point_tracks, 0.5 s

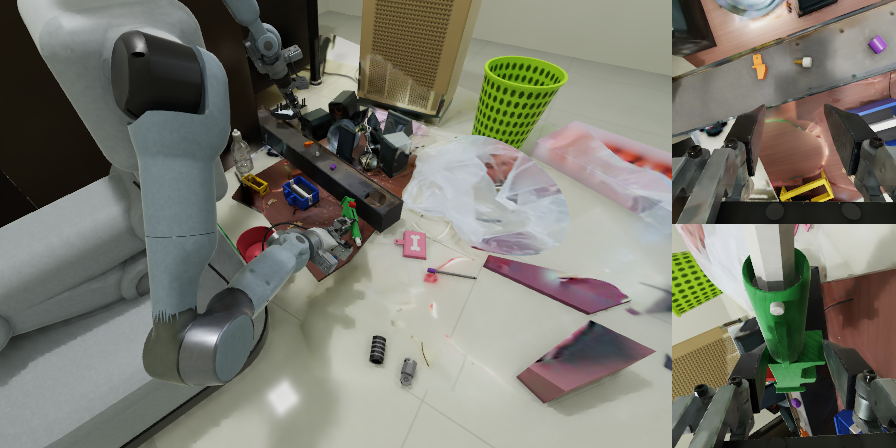R 46 5 1020, 53 -23 81, -48 71 52, 43. L -140 -403 1210, 24 47 85, 41 75 -52, 45. Camera 893, 0 -68 -74
0: (329.8, 235.5, 0.923)
1: (355.7, 218.4, 1.004)
2: (345.8, 232.4, 1.036)
10: (286.8, 90.0, 1.108)
11: (301.6, 121.4, 1.193)
12: (295.6, 111.4, 1.227)

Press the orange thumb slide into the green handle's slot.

0: (329.8, 235.5, 0.923)
1: (352.3, 223.3, 1.015)
2: (349.1, 227.8, 1.025)
10: (281.6, 108.8, 1.179)
11: (301.0, 133.0, 1.266)
12: (293.3, 124.3, 1.299)
